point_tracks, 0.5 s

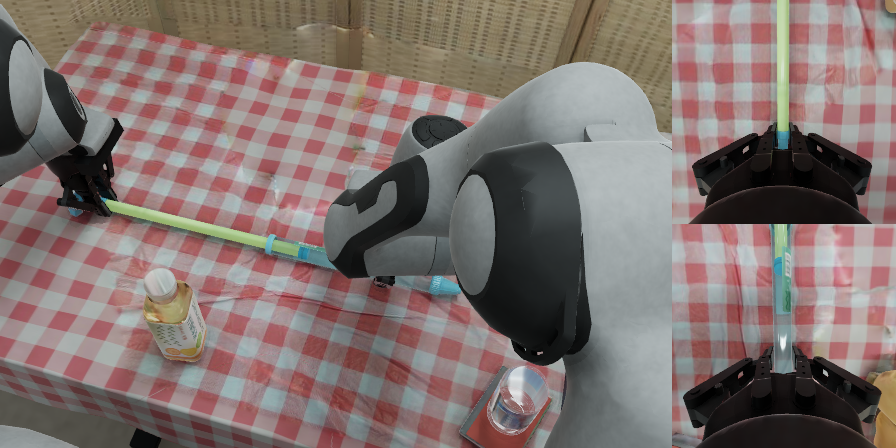R 75 69 1041, -13 52 84, 27 -80 54, 28. L -378 -36 1115, 17 59 79, -27 80 -54, 17. Camera 927, 0 -56 -83
0: (402.0, 228.6, 0.940)
1: (381.2, 282.5, 1.028)
2: (388.6, 256.2, 1.054)
10: (69.5, 152.7, 1.020)
11: (99.4, 210.9, 1.105)
12: (109.7, 193.1, 1.125)

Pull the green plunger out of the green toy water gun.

0: (402.1, 229.0, 0.940)
1: (383.4, 275.2, 1.036)
2: (386.6, 264.0, 1.047)
10: (50.8, 148.0, 1.026)
11: (84.3, 202.3, 1.115)
12: (89.9, 192.8, 1.126)
